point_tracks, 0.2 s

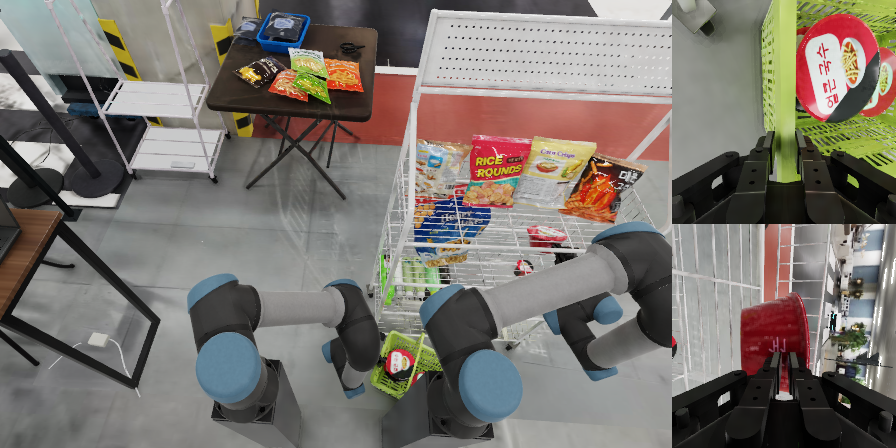R 770 88 1301, -2 -58 82, 1 -82 -58, 8. L 174 597 1607, 32 66 68, 84 14 -53, 17. Camera 1849, 2 -56 -83
0: (576.2, 272.9, 1.203)
1: (555.9, 252.3, 1.309)
2: (558.7, 246.2, 1.293)
10: (369.4, 350.9, 1.525)
11: (380.4, 364.4, 1.597)
12: (372.7, 361.5, 1.616)

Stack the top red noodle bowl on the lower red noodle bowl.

0: (575.5, 274.0, 1.207)
1: (554.9, 254.1, 1.315)
2: (558.5, 246.3, 1.294)
10: (369.4, 350.9, 1.525)
11: (378.7, 363.7, 1.601)
12: (374.4, 362.2, 1.612)
